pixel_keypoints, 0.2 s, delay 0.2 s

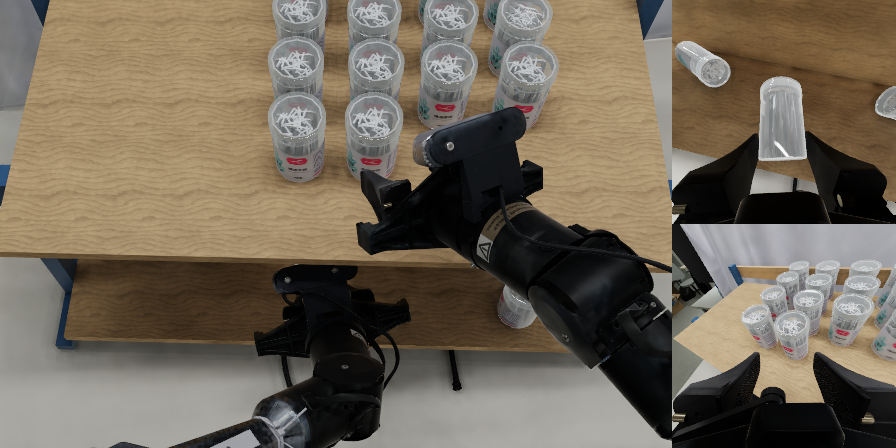R 60 -43 714, -47 -39 79, 88 -31 37, 60. L -12 87 944, -12 -28 95, 97 -22 6, 47. Camera 989, 0 -46 -89

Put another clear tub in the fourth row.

R683532461534471445610458475 L483749423504679432484690440
